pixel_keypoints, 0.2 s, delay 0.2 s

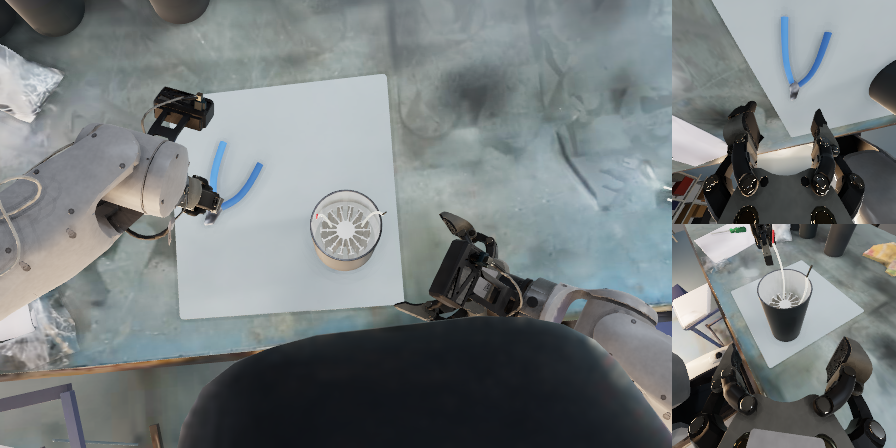R 101 44 867, -81 -34 48, 46 -88 14, 120. L -198 -38 935, 3 7 100, 96 27 -5, 70. Camera 1015, 0 -15 -99

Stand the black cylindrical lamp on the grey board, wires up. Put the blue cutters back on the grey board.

R670610498557631498606480499 L326443496384473497317446496
